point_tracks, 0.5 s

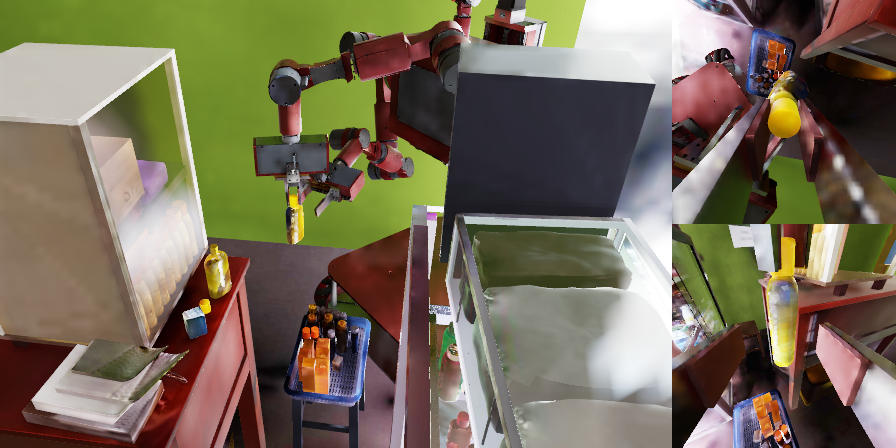R -68 -43 1267, -49 66 -57, -87 -28 42, 55. L -97 -60 1201, 0 82 57, -99 6 -10, 19. Camera 1481, 0 -83 -56
0: (332.1, 176.0, 1.335)
1: (321.0, 210.5, 1.251)
2: (294.9, 202.4, 1.282)
10: (291.5, 150.7, 1.134)
11: (285.2, 198.5, 1.200)
12: (302.3, 197.5, 1.203)

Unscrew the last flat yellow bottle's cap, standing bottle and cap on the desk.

0: (322.7, 187.1, 1.307)
1: (310.3, 223.0, 1.224)
2: (284.3, 214.5, 1.255)
10: (291.5, 150.7, 1.134)
11: (289.4, 198.2, 1.200)
12: (298.1, 197.7, 1.202)
